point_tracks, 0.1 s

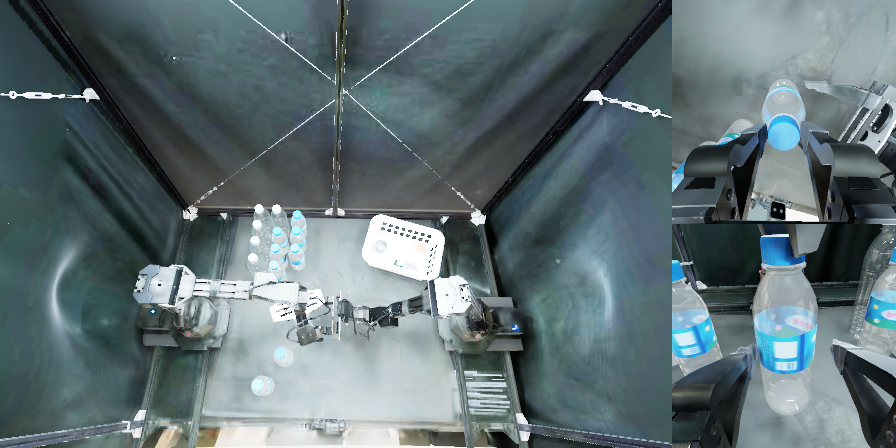R -91 300 1122, -100 -3 2, 4 -90 44, 62. L -111 265 1046, -3 45 89, 93 -31 18, 28. Camera 1252, 2 -45 -90
0: (344.8, 316.6, 1.120)
1: (307.4, 328.1, 1.104)
2: (309.2, 302.7, 1.140)
10: (296.8, 301.1, 0.939)
11: (307.3, 307.8, 1.051)
12: (292.3, 313.4, 1.042)

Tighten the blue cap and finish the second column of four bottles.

0: (349.4, 320.2, 1.113)
1: (311.7, 331.7, 1.096)
2: (313.5, 305.9, 1.132)
10: (289.1, 293.8, 0.948)
11: (298.3, 301.4, 1.059)
12: (287.8, 306.6, 1.052)
